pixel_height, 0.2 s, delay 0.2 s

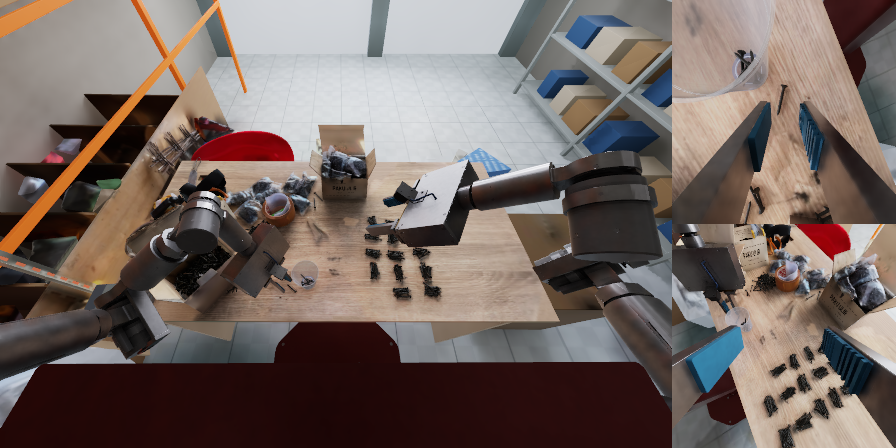R 95 390 270, -58 74 33, 50 0 87, 73. L -143 596 196, 29 95 -14, -44 -1 -90, 25. Base. Head 0 57. Camera 634, 0 84 54, 100 0 0

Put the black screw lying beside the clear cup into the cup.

R382216244500500500501 L284283036500499500498 B500500500 E500500
